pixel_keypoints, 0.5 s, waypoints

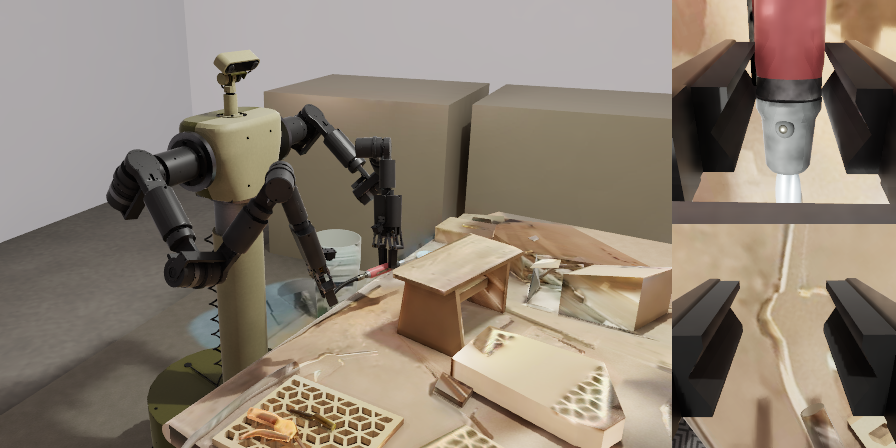R -19 176 1561, 31 85 44, 35 33 -88, 34. L 153 114 1880, 1 100 6, -62 -4 78, 27. Base. Camera 876, 0 -94 -34

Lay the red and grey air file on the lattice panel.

R493518561498563568516576568 L531492482531553476537553489
